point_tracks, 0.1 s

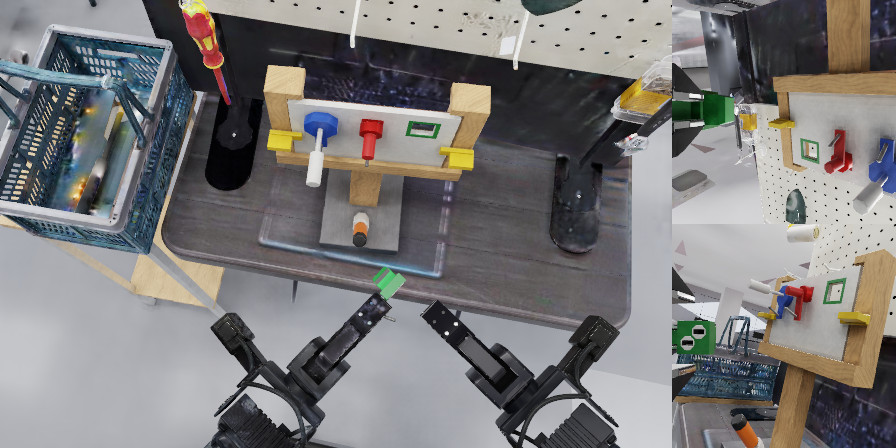R 118 108 659, -71 -68 18, 12 14 98, 46. L 49 102 670, 69 -72 4, -10 -16 -98, 14. Camera 857, 0 -33 -94
0: (512.1, 389.4, 0.637)
1: (436.7, 315.8, 0.626)
2: (433.4, 314.3, 0.691)
10: (307.2, 381.1, 0.665)
11: (375.9, 308.5, 0.653)
12: (376.7, 308.7, 0.687)

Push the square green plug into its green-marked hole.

0: (512.1, 389.5, 0.637)
1: (436.7, 315.9, 0.625)
2: (433.4, 314.3, 0.691)
10: (309.9, 380.0, 0.663)
11: (379.2, 307.7, 0.656)
12: (379.8, 307.6, 0.676)
